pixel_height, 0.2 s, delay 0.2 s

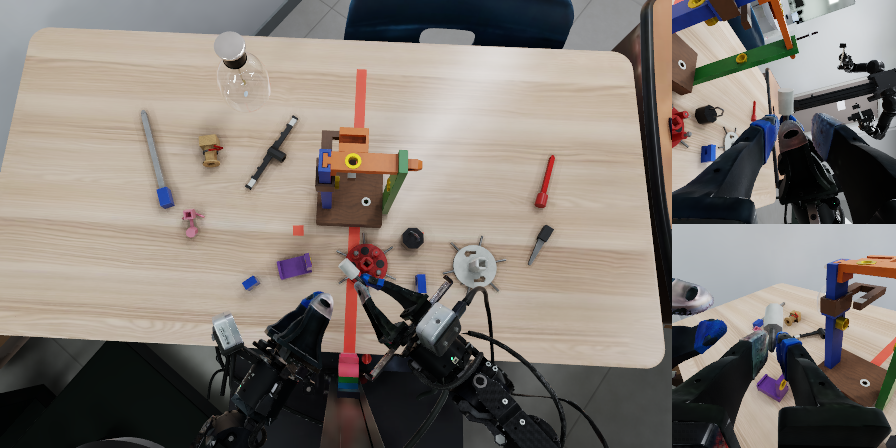R 35 559 46, -74 -2 68, 67 15 73, 5. L -15 544 26, 53 3 85, 29 -95 -14, 25. Camera 762, 0 98 22, 100 0 0

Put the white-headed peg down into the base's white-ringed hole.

R363279201539476499495 L318299210530527522510
